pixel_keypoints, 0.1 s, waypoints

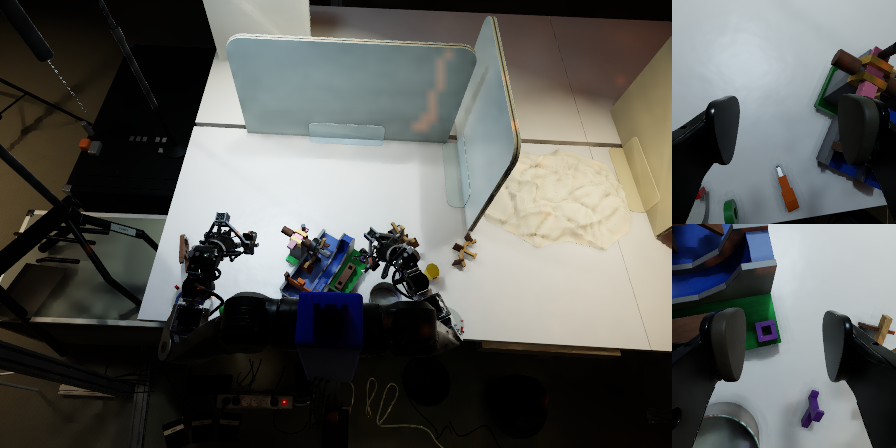R 106 66 1264, -43 -16 89, 69 -69 21, 53. L -273 34 1164, 21 -24 95, 98 4 -21, 70. Camera 1278, 1 -48 -88

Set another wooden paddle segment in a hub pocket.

R579545524549546522568523526 L385536499422519499390517500
